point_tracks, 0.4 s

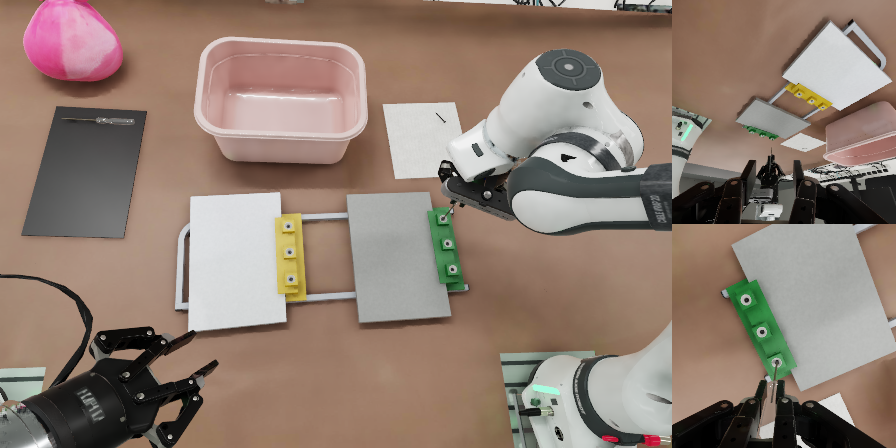R 231 -49 830, -9 37 93, -93 -36 5, 10. L -162 149 509, 49 -18 85, -65 -73 22, 38. Camera 859, 10 -37 -92
0: (485.0, 166.4, 0.718)
1: (466.6, 200.5, 0.829)
2: (451.5, 194.7, 0.830)
10: (95.9, 409.6, 0.407)
11: (181.1, 333.6, 0.516)
12: (210.1, 373.3, 0.503)

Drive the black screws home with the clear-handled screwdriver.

0: (485.8, 169.7, 0.723)
1: (463.8, 205.2, 0.831)
2: (457.1, 197.0, 0.836)
10: (95.7, 409.5, 0.407)
11: (180.8, 333.4, 0.516)
12: (210.1, 373.5, 0.503)
